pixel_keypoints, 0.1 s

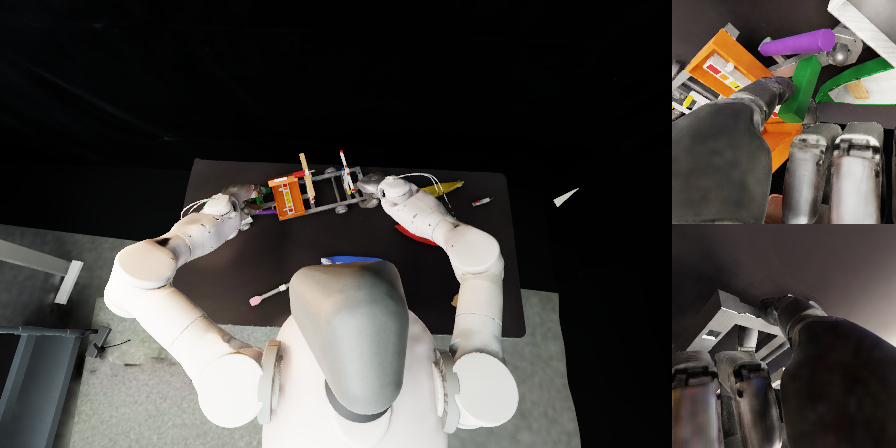R 81 -85 1228, -23 41 88, 26 90 -35, 10, tips -39 -88 190, -36 -106 193, -20 -80 98, 0 -81 92, 18 -88 81. L -256 -76 1174, 32 24 92, -29 -90 34, 12, tips -38 85 187, -37 111 193, -16 79 100, 3 80 94, 21 85 83. Camera 1156, 0 -34 -94

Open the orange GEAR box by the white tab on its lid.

R534443495522464494524471497t500500500i500500500 L405452498425466497426473500t500500500i500499500
